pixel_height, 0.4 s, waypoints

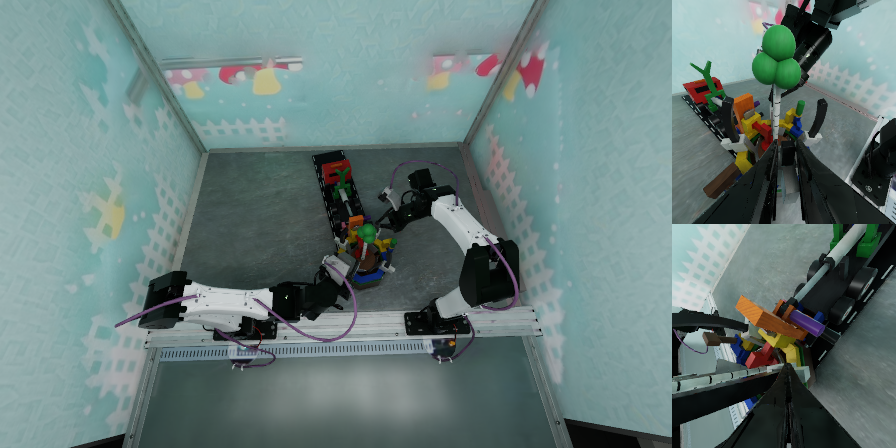R 128 804 437, -71 70 4, 52 49 70, 0. L 39 745 281, 62 26 74, 78 -10 -62, 19. Camera 953, -1 88 48, 100 1 0

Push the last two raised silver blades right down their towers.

R380228128495499495500 L354264209484501530501
